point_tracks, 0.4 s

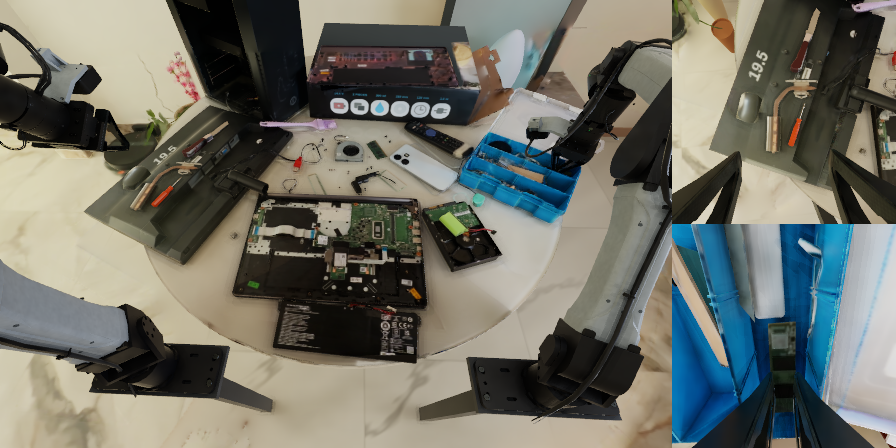R 509 -130 703, 4 56 83, 59 -68 43, 18. L -407 -143 532, 8 9 99, 99 9 -9, 70. Camera 556, -3 -57 -82
0: (591.4, 124.5, 0.603)
1: (554.9, 172.6, 0.695)
2: (559.5, 162.6, 0.711)
10: (27.6, 110.6, 0.413)
11: (126.5, 144.0, 0.528)
12: (78.7, 140.6, 0.537)

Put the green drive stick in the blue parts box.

0: (592.0, 124.2, 0.600)
1: (556.5, 170.5, 0.695)
2: (558.9, 165.2, 0.704)
10: (27.7, 110.6, 0.414)
11: (126.4, 144.0, 0.528)
12: (78.6, 140.7, 0.537)
